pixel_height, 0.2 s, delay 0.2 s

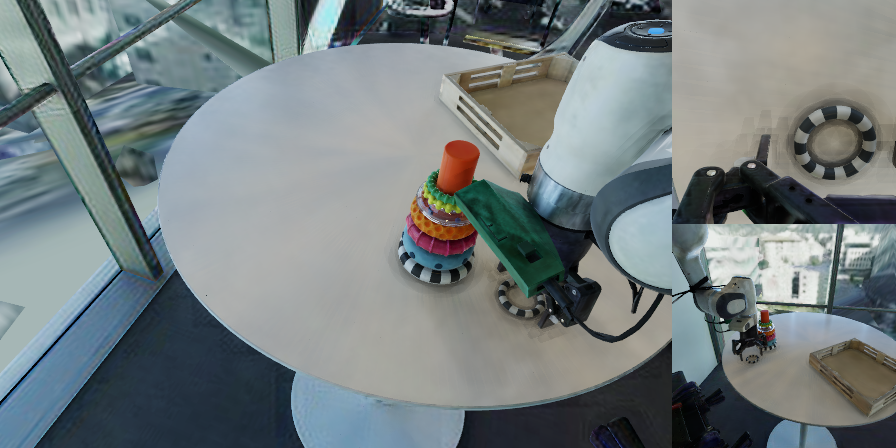R 245 488 339, 2 100 0, -31 0 95, 88. Camera 500, 0 72 69, 100 0 0

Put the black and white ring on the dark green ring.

R522295011500500502501
